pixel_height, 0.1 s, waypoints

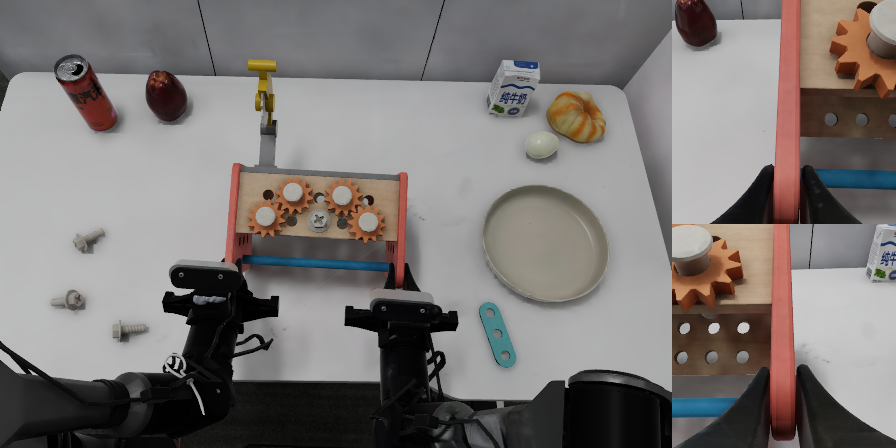R 105 710 247, 4 30 95, 100 0 -5, 10. L -125 714 255, 3 51 86, 100 -1 -3, 11. Camera 851, 2 91 41, 100 -3 0

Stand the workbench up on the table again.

R397312102499498500497 L233307098495499500497
